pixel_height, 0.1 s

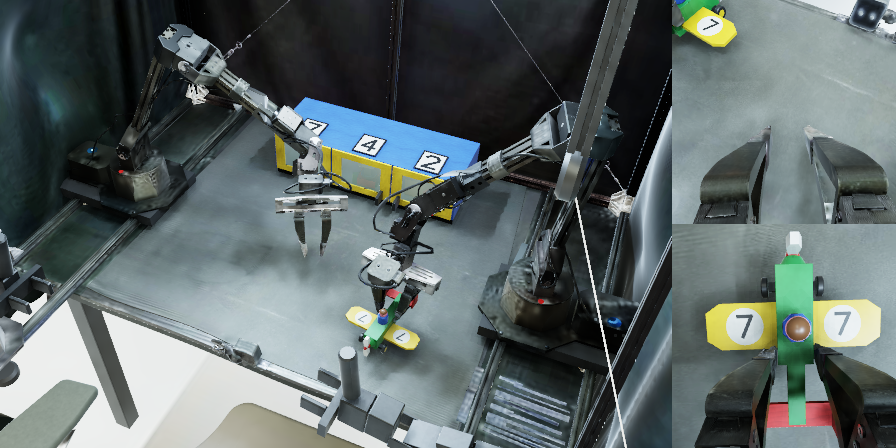R 104 1011 842, -23 90 -36, -84 0 54, 28. L -44 996 993, 3 63 -78, -100 -2 -6, 25. Camera 1076, 0 68 73, 100 0 0

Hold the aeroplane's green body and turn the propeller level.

R403308092501515500472 L315253076500500498501
